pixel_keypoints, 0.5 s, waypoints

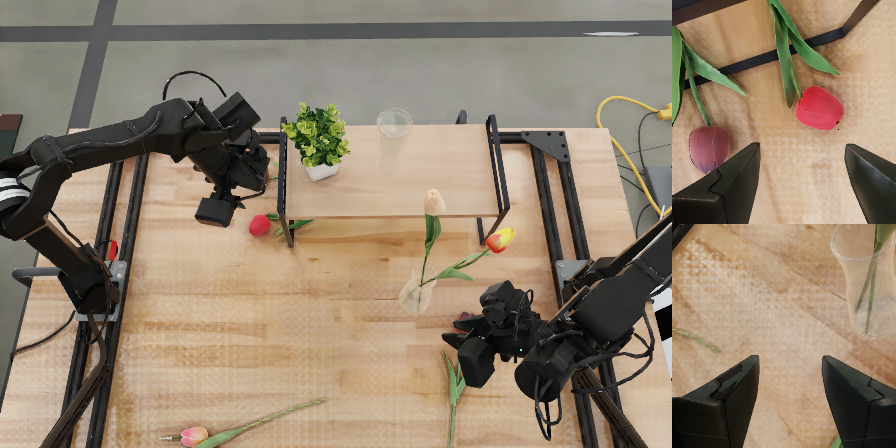R 189 172 860, -72 4 70, 62 -40 67, 34. L -173 -57 1020, 27 41 87, -27 90 -34, 45. Camera 1014, 0 -42 -91

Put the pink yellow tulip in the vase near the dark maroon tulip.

R681730443620739490653744465 L388498390390558411429535393
